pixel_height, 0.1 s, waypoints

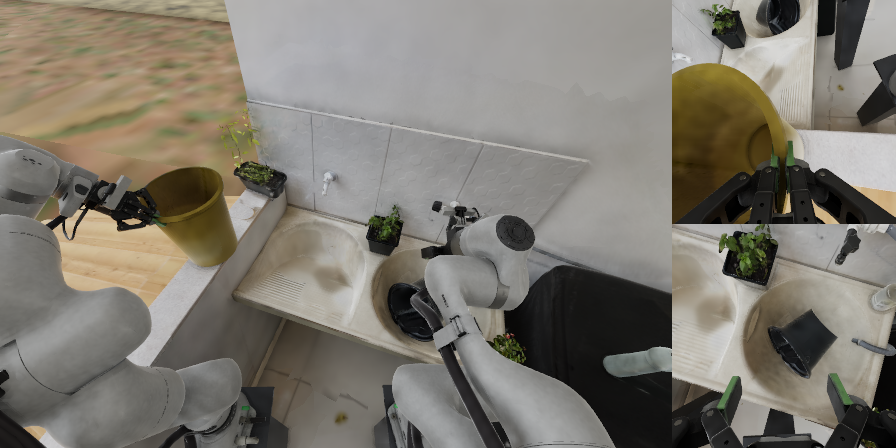R 319 675 464, 0 89 46, 100 0 0, 91. L -495 581 516, 63 77 11, -19 29 -94, 9. Camera 1072, 0 75 66, 100 0 0

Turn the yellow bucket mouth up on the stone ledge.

L162225487501502502491
